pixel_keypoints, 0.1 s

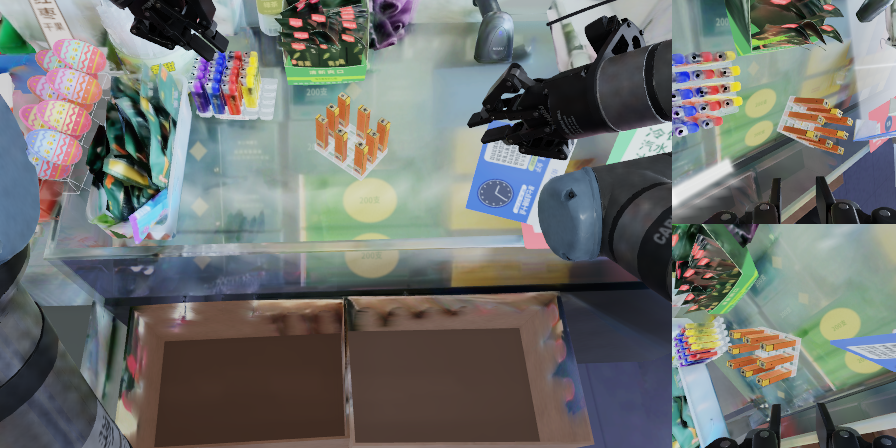R 189 -123 691, -56 5 82, 66 62 41, 28. L -167 -241 736, 63 44 64, 76 -17 -63, 28. Camera 753, 1 -45 -89

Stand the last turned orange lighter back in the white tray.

done
